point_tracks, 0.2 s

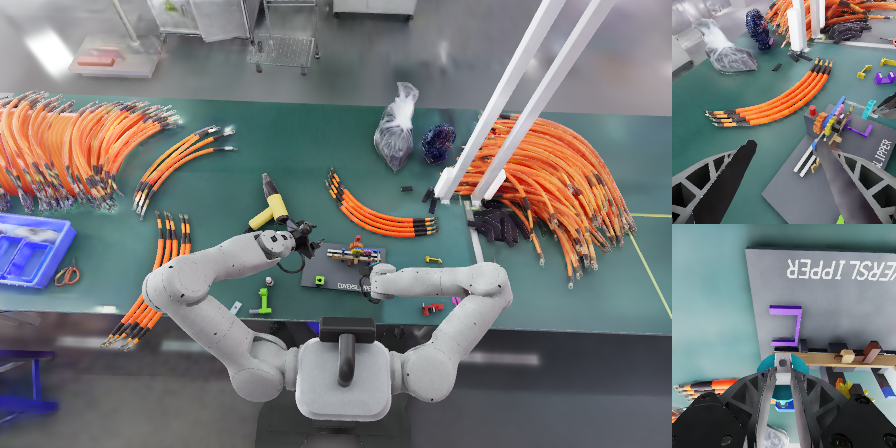R 163 177 1378, 5 -3 100, -100 -8 4, 14. L -63 32 1245, 56 -16 81, 54 81 -21, 58. Camera 1395, 1 -48 -88
0: (380.1, 274.8, 1.259)
1: (382.0, 269.7, 1.378)
2: (373.3, 269.0, 1.379)
10: (295.8, 239.7, 1.147)
11: (324.0, 242.1, 1.236)
12: (312.2, 223.9, 1.253)

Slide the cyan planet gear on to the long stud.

0: (380.1, 272.2, 1.263)
1: (380.3, 267.1, 1.383)
2: (375.2, 266.6, 1.384)
10: (295.7, 239.8, 1.147)
11: (324.0, 242.2, 1.236)
12: (312.1, 223.9, 1.253)
